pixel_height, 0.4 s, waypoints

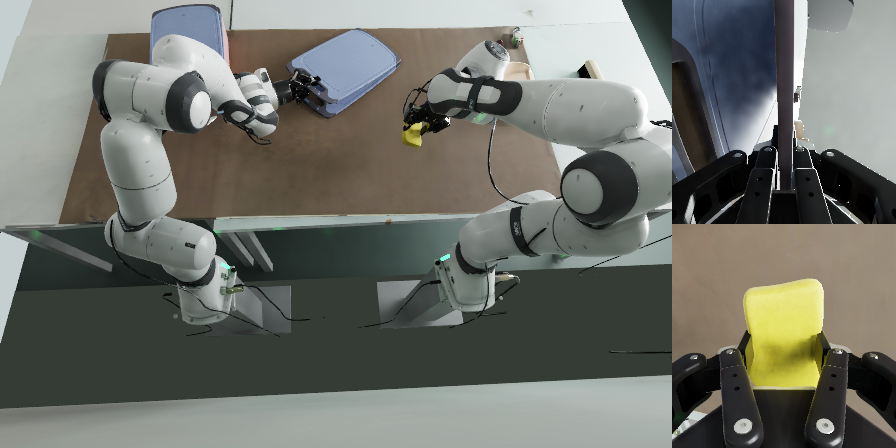R 249 939 676, -37 93 4, 92 37 -10, 51. L -57 970 896, 83 17 53, 13 -98 12, 8. Camera 1041, 1 93 36, 100 -1 0

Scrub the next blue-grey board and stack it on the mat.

R413130102500500500460 L317077092499500499537
